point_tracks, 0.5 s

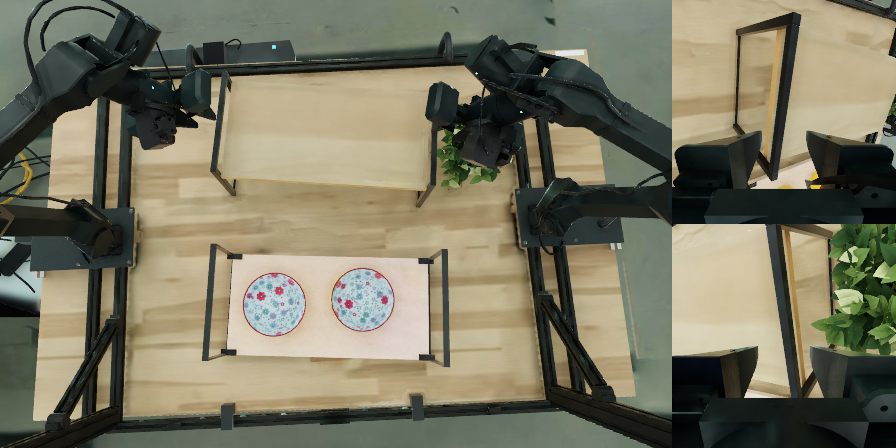R 197 -164 864, -47 12 88, 86 28 42, 44. L -241 -188 870, 56 17 81, 83 -18 -53, 44. Camera 1029, -1 -19 -98
0: (498.0, 110.0, 0.759)
1: (432.7, 125.5, 0.850)
2: (460.5, 138.4, 0.877)
10: (142.6, 93.0, 0.772)
11: (213.9, 113.6, 0.853)
12: (189.7, 124.2, 0.887)

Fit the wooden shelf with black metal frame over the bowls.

0: (499.3, 106.6, 0.762)
1: (433.5, 123.2, 0.852)
2: (460.9, 134.6, 0.881)
10: (142.3, 90.1, 0.777)
11: (213.9, 112.4, 0.856)
12: (190.0, 121.4, 0.891)
